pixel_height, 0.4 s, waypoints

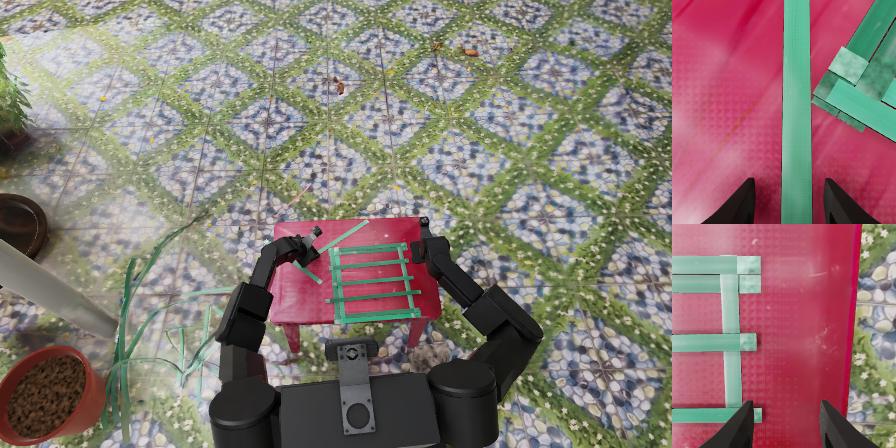R 258 1145 602, -2 94 35, 100 -1 9, 33. L -101 1231 660, 47 81 35, 60 0 -80, 34. Camera 1245, -2 85 53, 100 2 0

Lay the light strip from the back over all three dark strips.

R422255099500500500501 L315253011500500501466
